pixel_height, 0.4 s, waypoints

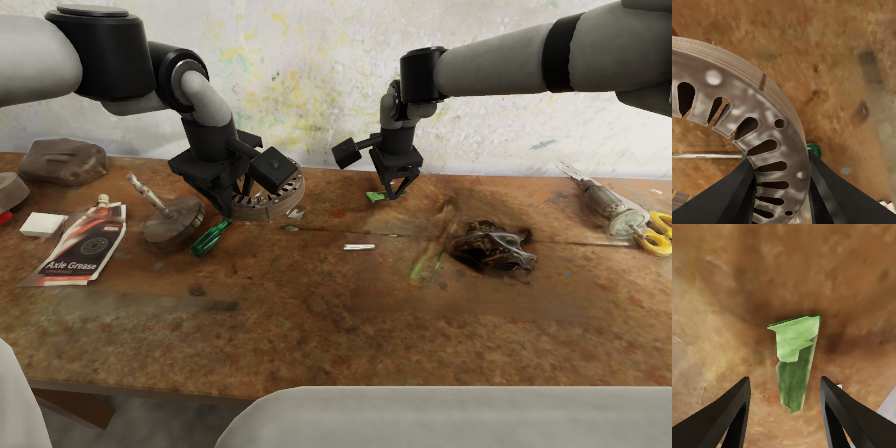R 102 408 495, 1 100 0, -22 1 98, 44. L -149 320 352, 0 100 -2, -50 -1 -86, 31. Base. Camera 434, 0 72 70, 100 0 0

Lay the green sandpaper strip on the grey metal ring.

R389193011500500500502 L233204114500500500469 B500500500
